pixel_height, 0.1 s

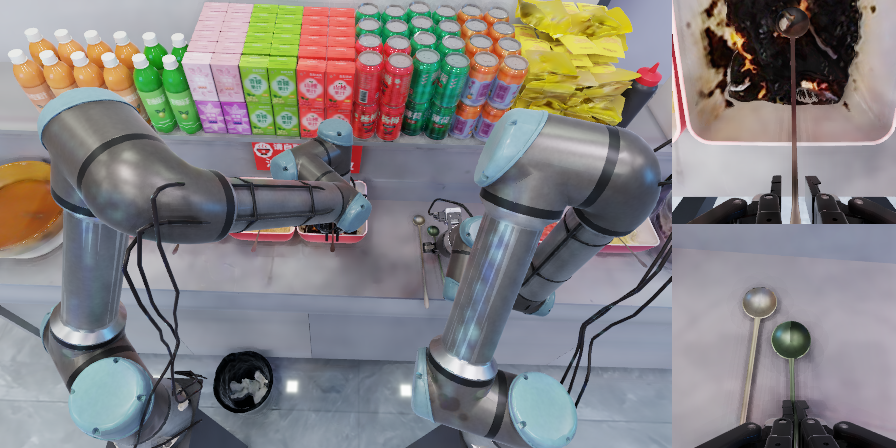R 320 1024 599, -2 92 38, 100 -1 6, 5. L 13 921 580, 0 97 -24, 100 0 -2, 23. Camera 1052, 2 83 56, 100 -3 0

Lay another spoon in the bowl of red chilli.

R440247046500500500495 L332230149500500500501
